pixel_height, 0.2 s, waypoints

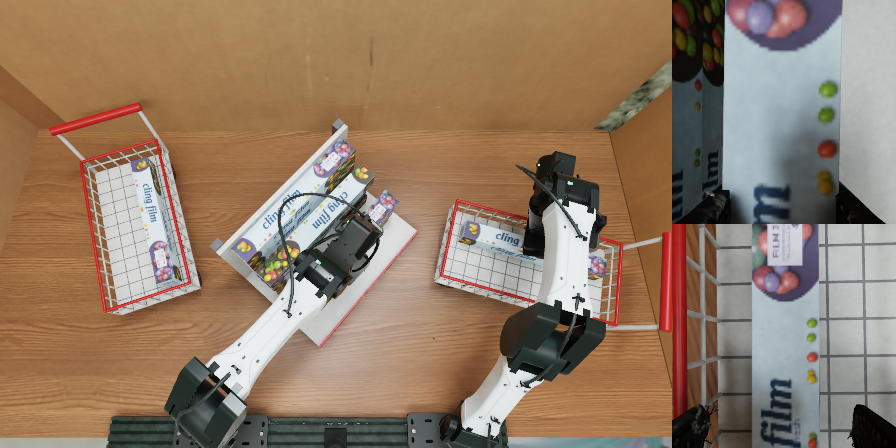R 452 842 241, 40 91 -11, -29 2 -96, 62. L 20 843 225, 13 89 45, 74 21 -64, 40. Camera 988, 0 95 32, 100 0 0

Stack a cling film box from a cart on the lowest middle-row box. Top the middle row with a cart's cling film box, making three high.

R544241146500500500501 L345250145499501500522
